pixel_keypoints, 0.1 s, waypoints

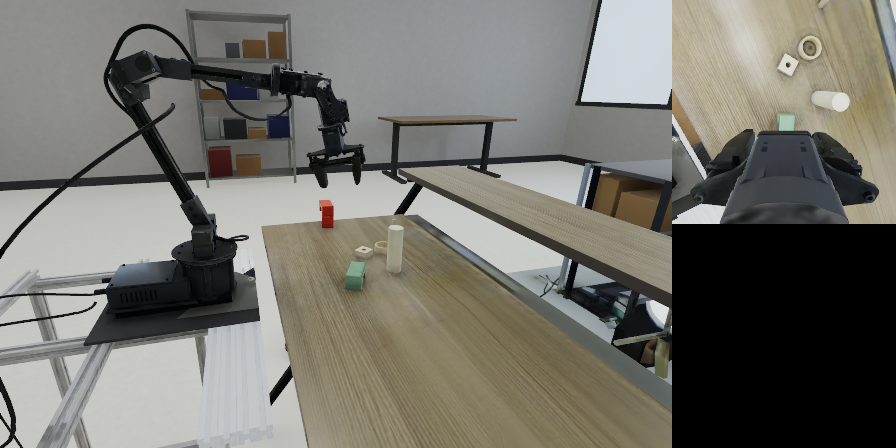R 8 -81 666, 20 87 45, 97 -12 -19, 50. Camera 339, 0 -94 -34

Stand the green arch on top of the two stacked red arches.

R497363494
